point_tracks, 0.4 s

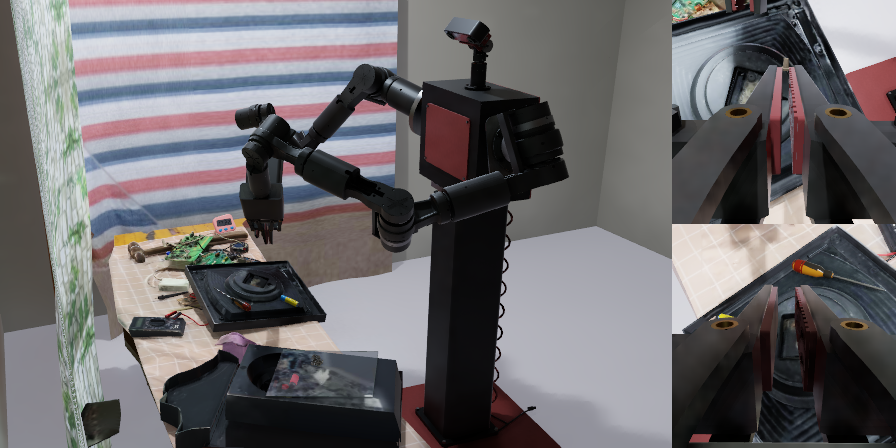R -198 19 1917, -2 92 -39, -99 4 14, 10. L -169 34 1829, 0 50 87, 100 1 0, 4. Camera 867, 0 -94 -34
0: (263.3, 189.8, 1.964)
1: (266.2, 231.0, 1.915)
2: (254.9, 231.4, 1.920)
10: (264.6, 213.1, 1.725)
11: (273.4, 237.6, 1.829)
12: (263.8, 237.5, 1.829)

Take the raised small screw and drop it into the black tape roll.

0: (271.6, 187.4, 1.921)
1: (276.1, 227.1, 1.861)
2: (263.3, 227.2, 1.861)
10: (264.6, 213.1, 1.725)
11: (272.6, 237.6, 1.829)
12: (264.6, 237.6, 1.829)
